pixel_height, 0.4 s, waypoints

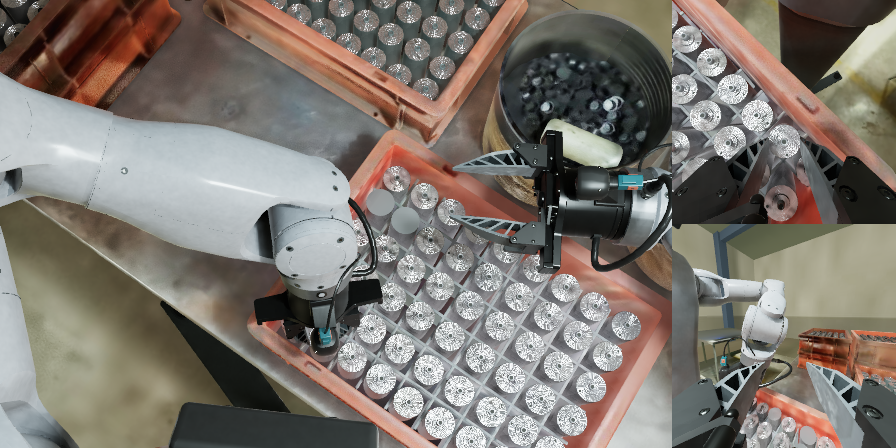R 125 697 245, -99 2 11, 11 0 99, 48. L -17 907 139, 5 95 -30, -98 0 -18, 32. Camera 999, 0 96 29, 100 0 0

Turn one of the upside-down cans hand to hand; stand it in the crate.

R463194303501500501499 L322333089500499499490
